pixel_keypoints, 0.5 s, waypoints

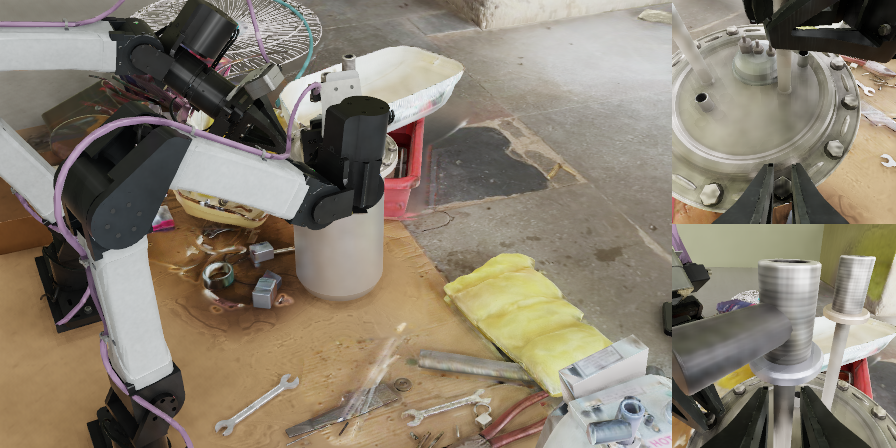R -10 -140 1170, -20 -53 83, 98 -16 14, 17. L -80 -115 1216, 81 59 9, -31 55 -77, 10. Camera 859, 0 -82 -58

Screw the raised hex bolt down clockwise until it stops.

R511409501485350502499346500 L388283519434379495445370486
